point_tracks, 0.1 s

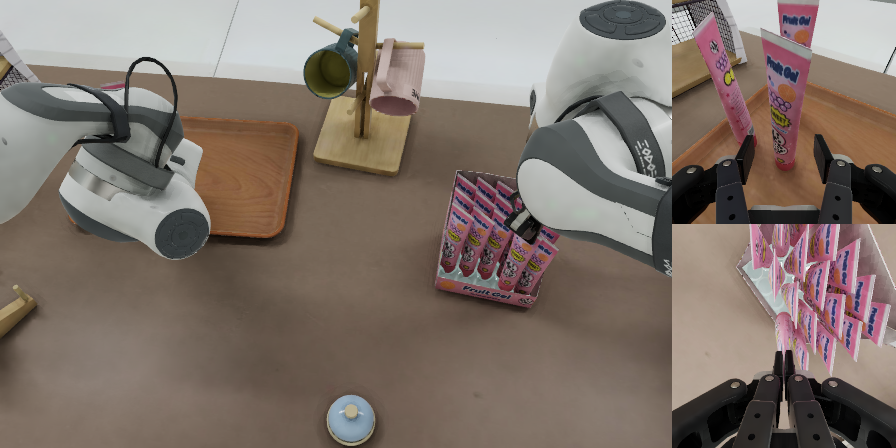R 259 12 807, 2 56 83, 74 -57 36, 4. L -336 -107 1027, -43 -35 83, 87 -40 28, 57. Camera 851, -1 -57 -82
0: (555.1, 177.2, 0.707)
1: (524.5, 238.3, 0.802)
2: (536.0, 227.9, 0.811)
10: (150.5, 181.3, 0.927)
11: (160.0, 152.6, 1.038)
12: (116.0, 169.4, 1.016)

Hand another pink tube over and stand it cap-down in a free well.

0: (553.1, 179.4, 0.714)
1: (524.4, 238.5, 0.810)
2: (533.8, 230.0, 0.817)
10: (151.0, 177.7, 0.947)
11: (161.8, 150.7, 1.059)
12: (118.1, 167.2, 1.038)
